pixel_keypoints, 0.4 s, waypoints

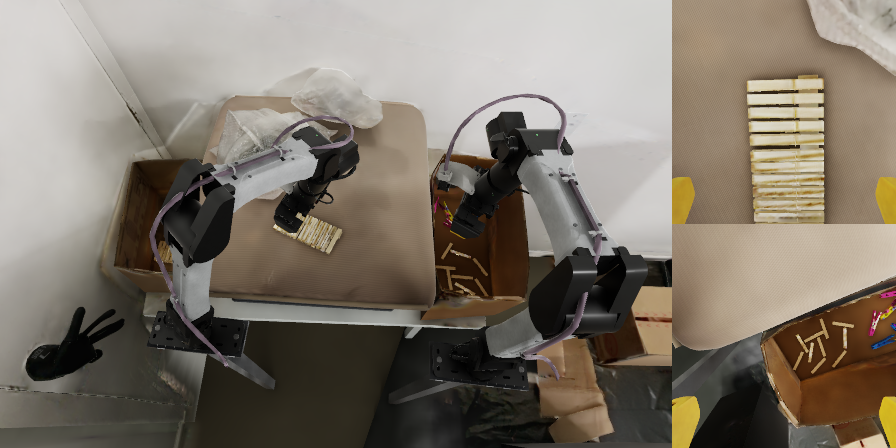R 275 -32 826, -21 37 90, 44 -79 43, 93. L -91 -42 905, -30 31 90, 45 -79 42, 93. Camera 1281, 2 -46 -89

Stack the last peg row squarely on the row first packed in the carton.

R659440507618513503634450507 L479456534478457531455515527
